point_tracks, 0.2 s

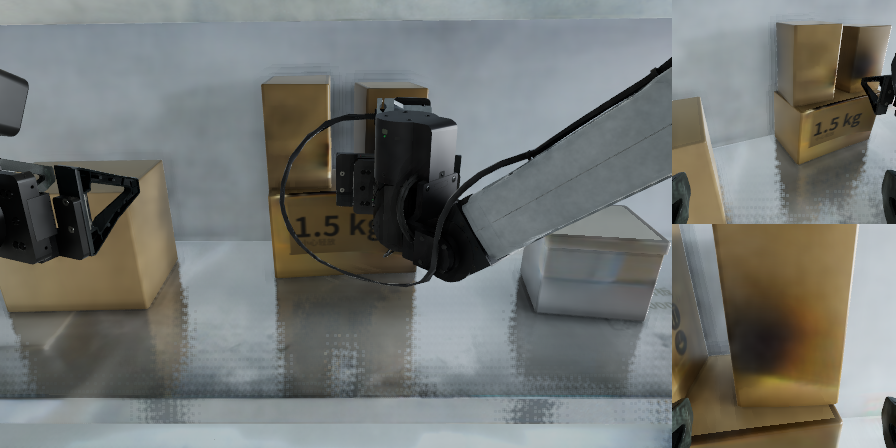R 77 -75 627, 7 -40 92, 100 3 -6, 98. L -224 -36 418, 37 -33 87, 93 13 -35, 98. Camera 369, -1 -92 -40
0: (399.6, 199.0, 0.517)
1: (349.9, 165.9, 0.631)
2: (440.7, 168.1, 0.623)
10: (-73.6, 228.4, 0.314)
11: (132.4, 189.7, 0.398)
12: (31.7, 175.5, 0.439)

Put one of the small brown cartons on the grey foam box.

0: (398.2, 194.6, 0.530)
1: (349.7, 163.9, 0.644)
2: (438.7, 164.4, 0.636)
10: (-73.6, 228.5, 0.314)
11: (132.5, 189.8, 0.398)
12: (31.7, 175.6, 0.439)
